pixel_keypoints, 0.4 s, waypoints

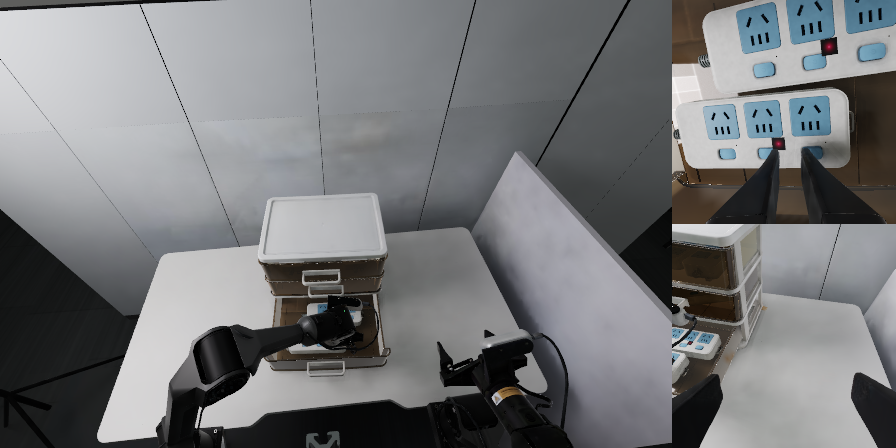R 271 250 646, -12 -34 93, 97 -22 4, 100. L -19 321 857, -12 48 87, 99 14 6, 16. Camera 920, -3 -67 -74

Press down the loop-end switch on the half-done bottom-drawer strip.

R662747500600686500654666500 L499660491499672492490670493
